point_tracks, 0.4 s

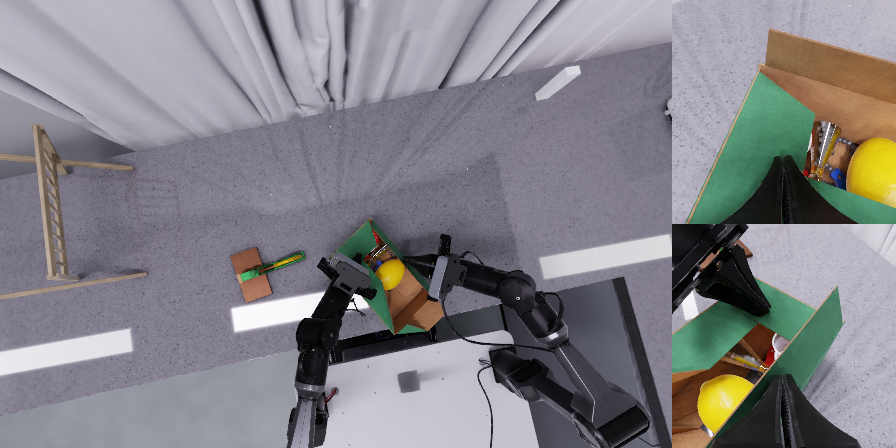R 167 83 712, -79 -15 60, 23 -97 5, 0. L 52 82 750, 38 -58 72, 85 52 -3, 0. Camera 867, 0 -8 -100
0: (462.9, 273.3, 0.640)
1: (408.0, 264.5, 0.711)
2: (409.9, 256.0, 0.712)
10: (338.8, 294.9, 0.664)
11: (361.1, 260.1, 0.750)
12: (354.0, 255.7, 0.750)

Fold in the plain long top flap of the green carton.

0: (440.5, 288.6, 0.665)
1: (392.7, 274.9, 0.746)
2: (395.4, 267.0, 0.747)
10: (338.8, 294.9, 0.664)
11: (361.1, 260.1, 0.750)
12: (354.1, 255.7, 0.750)
